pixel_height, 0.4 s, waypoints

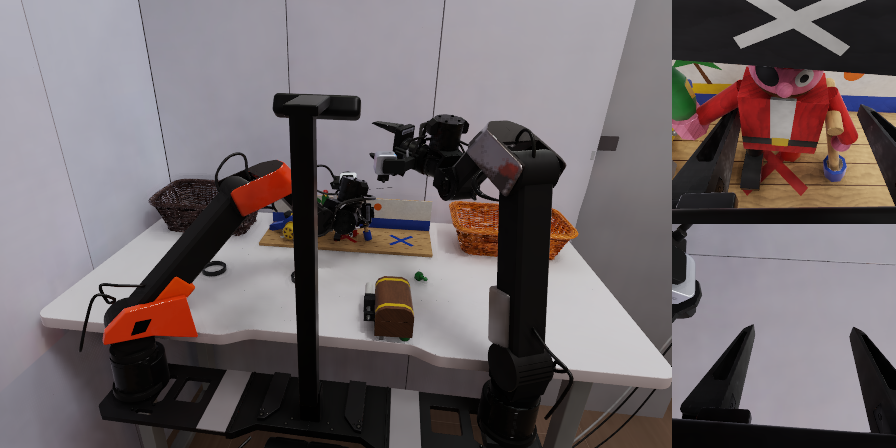R 91 214 950, -71 -14 69, 5 -99 -15, 71. L 49 426 1054, 15 24 96, 99 -7 -13, 85. Camera 520, 0 41 91, 100 -1 0

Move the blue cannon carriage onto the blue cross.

R370148285465503523501 L348213105497501504499
